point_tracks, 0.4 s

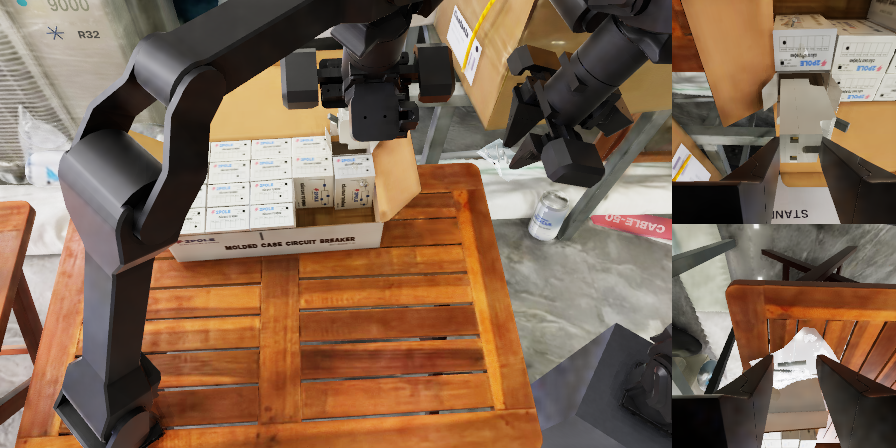R 222 -91 645, -34 50 80, 8 86 -50, 27. L 31 -150 635, -4 18 98, -100 6 -5, 23. Camera 636, 1 -51 -86
0: (582.7, 82.3, 0.549)
1: (508.8, 136.6, 0.656)
2: (518.4, 166.3, 0.633)
10: (371.4, 52.4, 0.518)
11: (343.8, 102.8, 0.634)
12: (378.6, 101.2, 0.636)

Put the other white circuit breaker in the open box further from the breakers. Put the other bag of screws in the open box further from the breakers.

0: (582.7, 82.4, 0.549)
1: (509.3, 138.2, 0.655)
2: (517.8, 164.8, 0.634)
10: (372.5, 57.3, 0.525)
11: (349.0, 107.1, 0.641)
12: (374.9, 105.7, 0.643)
